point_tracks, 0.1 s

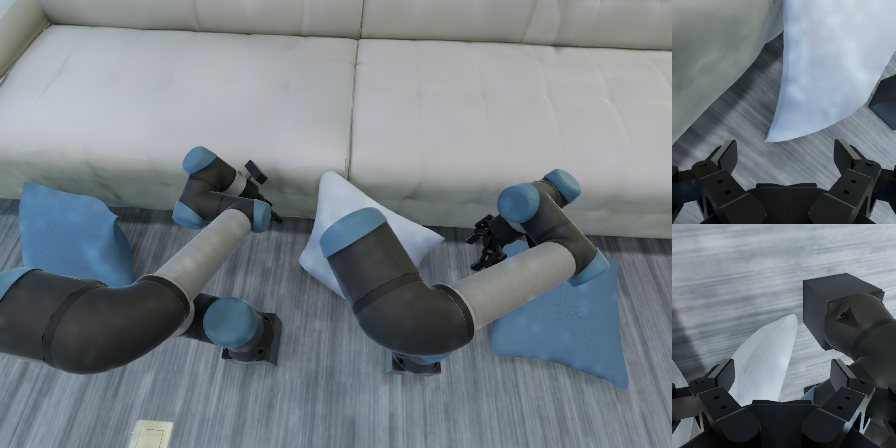R 372 83 928, -40 58 71, -14 72 -68, 85. L -188 -34 1037, 53 43 73, 51 53 -68, 85. Camera 1214, 0 -46 -89
0: (505.0, 229.2, 0.843)
1: (469.5, 239.7, 0.963)
2: (474.5, 269.8, 0.892)
10: (246.3, 193.5, 0.949)
11: (281.5, 221.9, 1.002)
12: (268.3, 204.4, 1.073)

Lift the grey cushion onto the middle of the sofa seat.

0: (496.1, 249.1, 0.926)
1: (458.1, 256.5, 1.035)
2: (458.3, 279.5, 0.952)
10: (250.5, 208.0, 1.009)
11: (286.4, 232.7, 1.043)
12: (277.6, 215.6, 1.123)
